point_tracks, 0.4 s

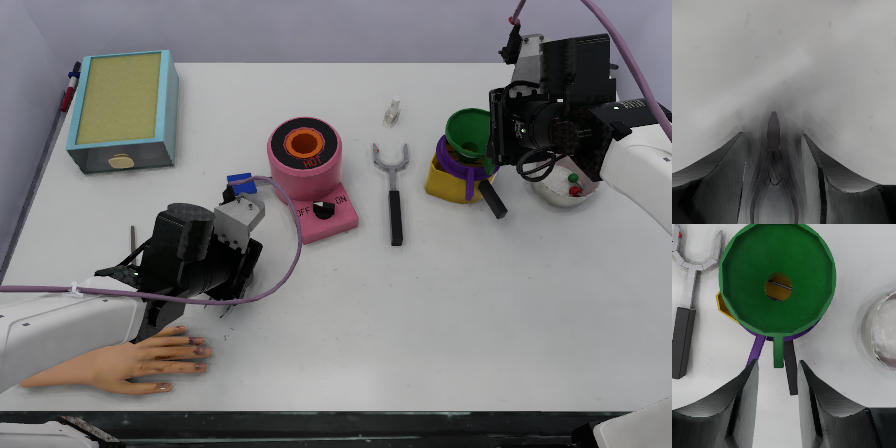R 240 -114 713, -13 -24 96, 98 -16 10, 25. L -154 74 776, 35 -16 92, 86 45 -25, 38. Camera 727, 1 -51 -86
0: (544.2, 155.1, 0.598)
1: (484.8, 148.6, 0.711)
2: (514.2, 144.0, 0.715)
10: (192.8, 292.4, 0.666)
11: (254.4, 279.1, 0.769)
12: (224.9, 262.0, 0.784)

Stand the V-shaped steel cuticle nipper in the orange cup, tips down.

0: (544.2, 155.1, 0.598)
1: (484.4, 148.6, 0.711)
2: (514.7, 144.0, 0.715)
10: (193.7, 293.9, 0.674)
11: (254.6, 279.9, 0.777)
12: (225.9, 263.2, 0.791)
